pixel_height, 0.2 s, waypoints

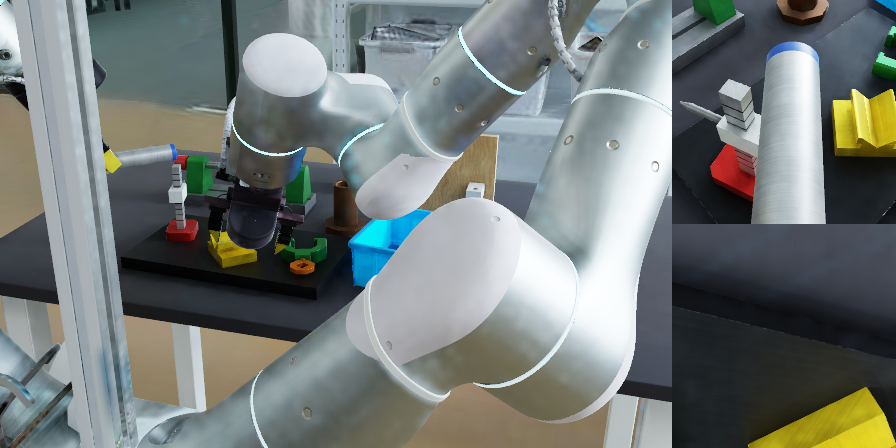R -136 492 1122, -21 82 53, -97 -23 -2, 83. L -342 381 1161, 52 82 25, 43 0 -90, 26. Camera 560, 0 39 92, 100 1 0

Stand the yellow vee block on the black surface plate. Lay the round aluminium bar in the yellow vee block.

R246234079486525509502 L109160180500500500474
